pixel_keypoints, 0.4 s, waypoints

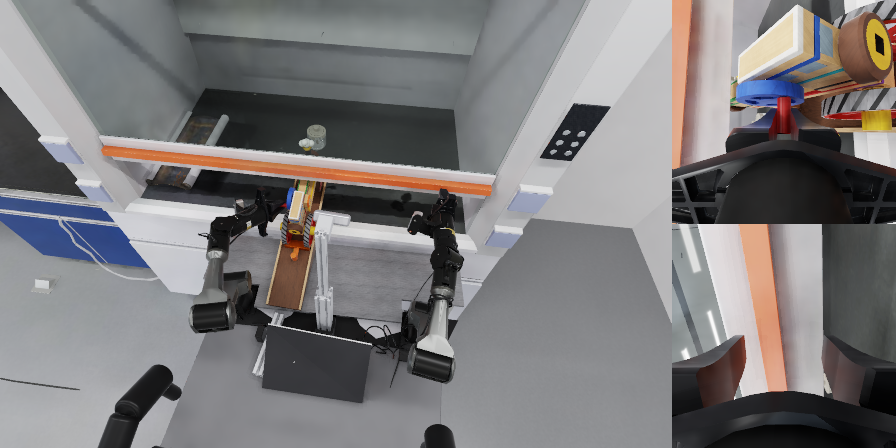R 305 -69 1080, 11 -72 68, -12 67 73, 57. L -180 -60 1180, 65 -36 67, -7 85 53, 12. Camera 1108, 1 -58 -82

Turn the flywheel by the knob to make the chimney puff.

R607510500607453503599477497 L413486487444471486444460490
